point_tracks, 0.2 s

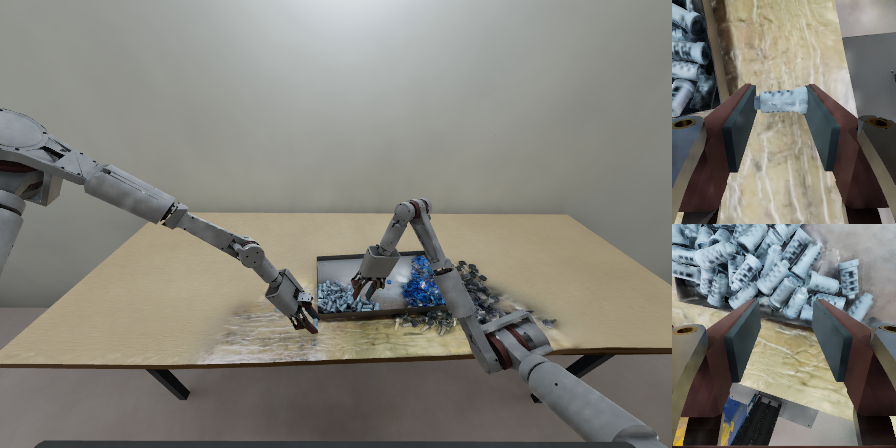R 81 221 709, -25 79 56, 95 7 31, 36. L -63 288 664, 46 75 47, -12 58 -81, 33. Base. Head 0 36. Camera 679, 0 -81 -59
0: (375.3, 269.2, 0.641)
1: (353.6, 295.6, 0.700)
2: (370.2, 295.2, 0.718)
10: (291.6, 298.4, 0.607)
11: (312.3, 332.0, 0.642)
12: (316.0, 315.1, 0.685)
base: (0.000, 0.000, 0.000)
head: (0.000, 0.628)

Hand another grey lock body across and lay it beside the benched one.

0: (373.9, 268.1, 0.647)
1: (353.6, 295.5, 0.706)
2: (372.1, 293.6, 0.726)
10: (289.4, 300.0, 0.604)
11: (310.0, 328.4, 0.654)
12: (311.5, 321.9, 0.670)
head: (0.000, 0.627)
